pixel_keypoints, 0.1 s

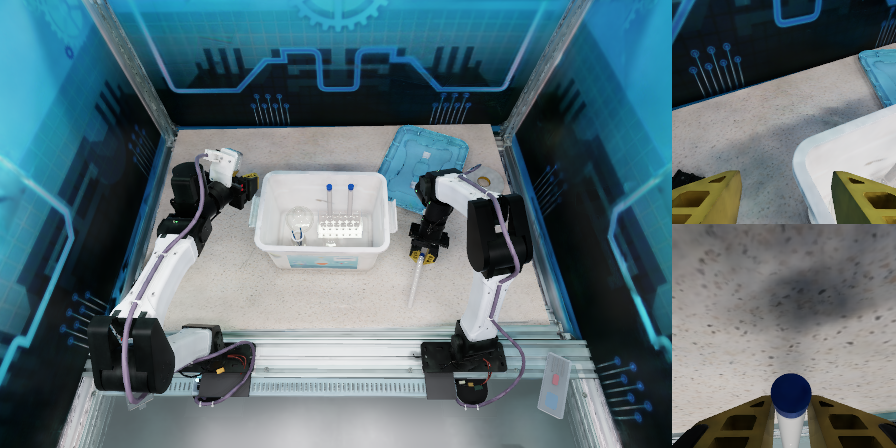R 230 96 998, -13 80 58, 95 27 -16, 14. L -220 -121 886, 39 -56 73, 91 37 -21, 43. Camera 959, 0 -50 -87

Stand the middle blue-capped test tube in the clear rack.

R599498481581549483590553484 L378463500419431501399420499
